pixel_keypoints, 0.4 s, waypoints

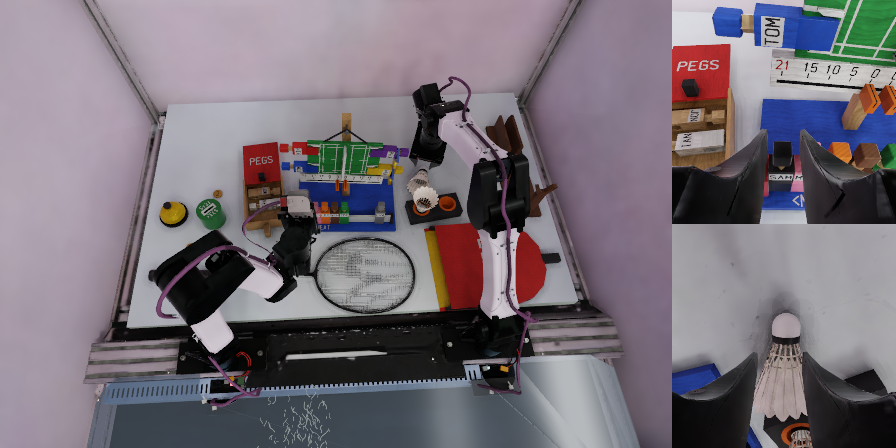R 242 -171 1125, 11 11 99, 95 27 -14, 33. L -79 -55 994, 1 -87 49, 100 -2 -6, 23. Camera 978, -2 -47 -88

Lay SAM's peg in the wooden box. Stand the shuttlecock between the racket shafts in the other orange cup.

R593391497580408497596414497 L465532500475466500460467500
